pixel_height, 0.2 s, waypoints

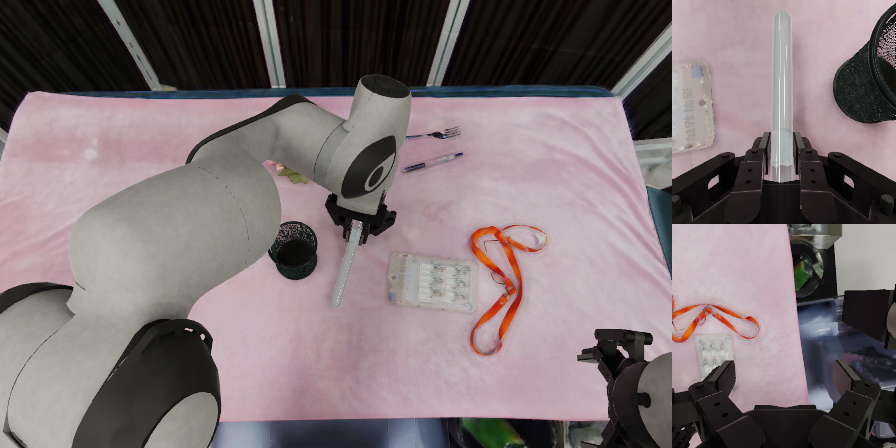R 277 539 -13, 0 100 1, -15 1 -99, 85. L 21 797 280, -11 94 -33, -96 -2 28, 20. Camera 850, -2 94 35, 100 2 0

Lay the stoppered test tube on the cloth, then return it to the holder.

L342225131520486494480
